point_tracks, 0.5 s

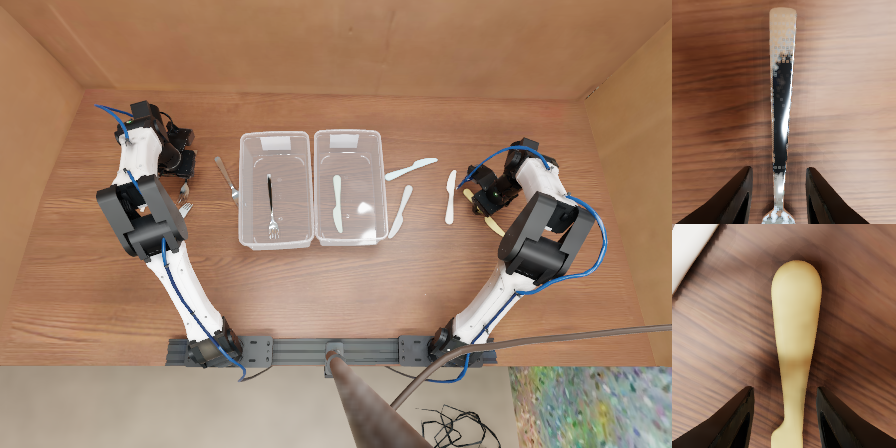R 410 -46 963, -4 33 94, 83 -51 22, 38. L -419 -143 953, -3 19 98, 100 10 1, 31. Camera 899, 4 -32 -95
0: (503.0, 189.8, 0.850)
1: (473.8, 212.9, 0.957)
2: (489.0, 202.6, 0.969)
10: (166.3, 155.9, 0.835)
11: (195.0, 173.6, 0.953)
12: (176.7, 171.8, 0.953)

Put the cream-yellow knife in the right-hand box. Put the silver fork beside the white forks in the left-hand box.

0: (498.7, 193.2, 0.869)
1: (470.1, 215.4, 0.975)
2: (485.4, 205.5, 0.988)
10: (173.3, 163.2, 0.864)
11: (200.6, 180.5, 0.981)
12: (182.8, 178.7, 0.981)
